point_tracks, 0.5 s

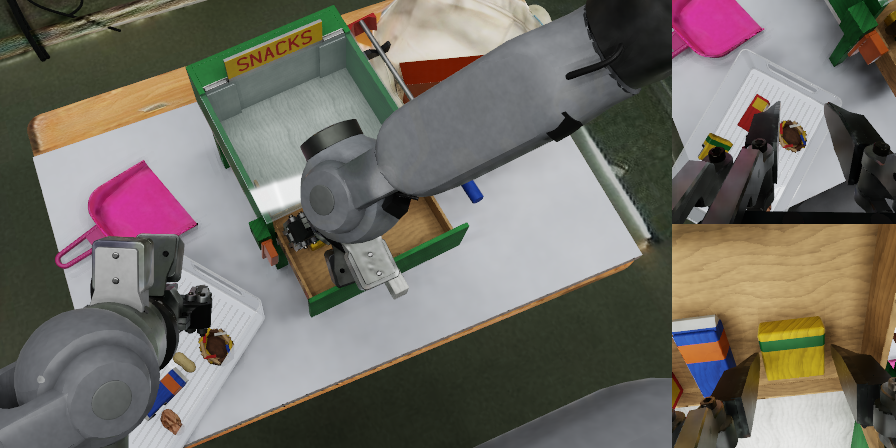R -24 5 928, -14 12 98, -89 42 -18, 50. L -165 73 791, 3 -13 99, 100 4 -2, 30. Camera 979, 0 -39 -92
0: (329.7, 216.1, 0.810)
1: (341.3, 216.8, 0.934)
2: (293.8, 239.3, 0.922)
10: (158.7, 316.9, 0.672)
11: (210.6, 290.3, 0.791)
12: (166.0, 288.3, 0.792)

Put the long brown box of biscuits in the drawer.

0: (337.8, 204.1, 0.731)
1: (350.7, 207.4, 0.856)
2: (297.6, 230.7, 0.844)
10: (158.8, 316.8, 0.672)
11: (211.3, 290.2, 0.791)
12: (165.6, 288.1, 0.792)
